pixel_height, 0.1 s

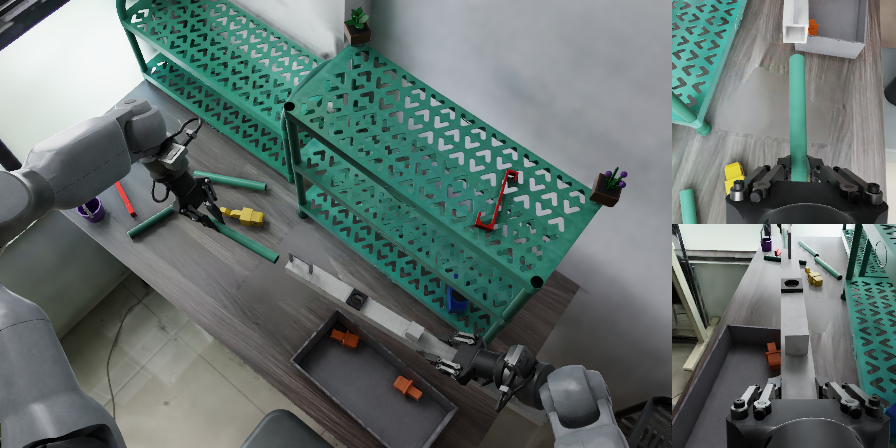R 171 1163 299, -67 62 41, 53 0 85, 34. L -242 1154 547, 40 88 -25, -51 -1 -86, 18. Camera 1320, 0 90 43, 100 0 0

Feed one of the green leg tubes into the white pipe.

R425345157500500500466 L222224175500501500482
